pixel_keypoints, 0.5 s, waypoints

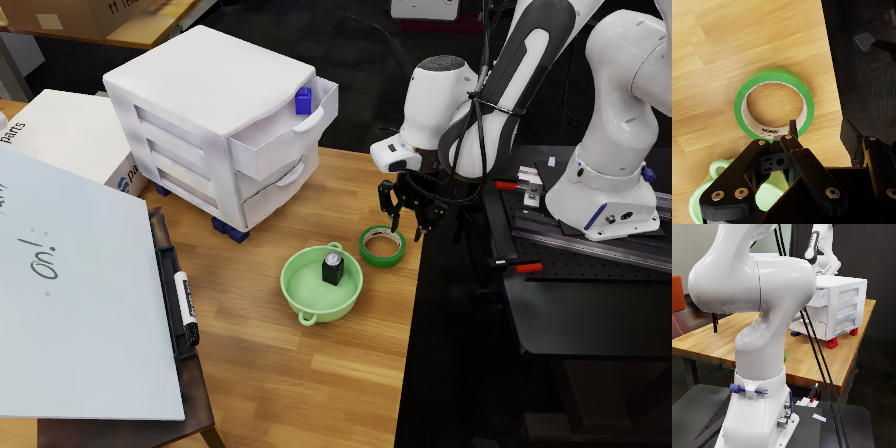R 140 14 940, -6 75 65, 85 38 -36, 47. Camera 789, 0 -67 -74

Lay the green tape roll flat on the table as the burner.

R574472544549530541580551540
